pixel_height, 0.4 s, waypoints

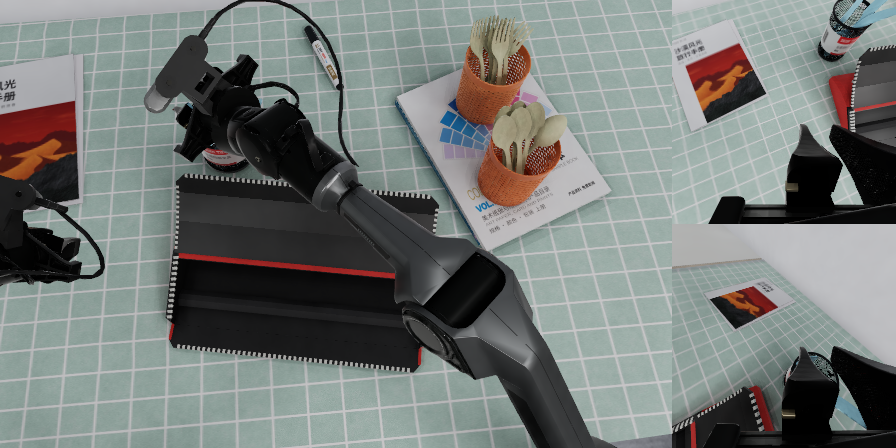R -194 615 430, -62 58 53, 53 -18 83, 31. L -347 645 246, 16 85 50, 95 0 -30, 32. Camera 785, -1 92 38, 100 1 0

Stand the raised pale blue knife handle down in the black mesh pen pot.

R198101187501500500505 L058243139500500500499
